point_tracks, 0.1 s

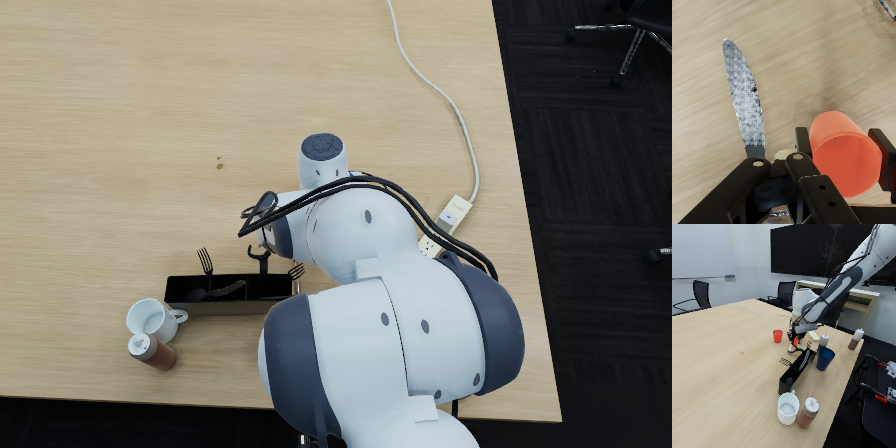R -26 30 1038, -1 46 89, -87 -45 22, 41. Camera 986, 1 -46 -89
0: (324.2, 211.9, 0.931)
1: (336.3, 243.4, 1.031)
2: (313.4, 231.3, 1.045)

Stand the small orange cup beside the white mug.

0: (320.5, 204.4, 0.913)
1: (325.3, 233.1, 1.017)
2: (317.6, 229.1, 1.021)
